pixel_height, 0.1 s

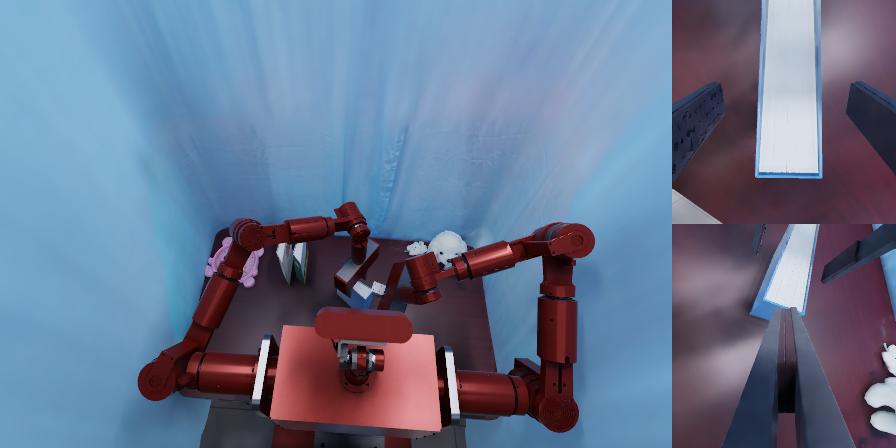R 133 987 410, -25 89 38, 37 -27 89, 0. L 76 1065 471, 2 100 -3, 63 1 78, 73. Camera 1222, 1 83 55, 100 -1 0

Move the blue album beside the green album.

R377294235 L356287148499498500499
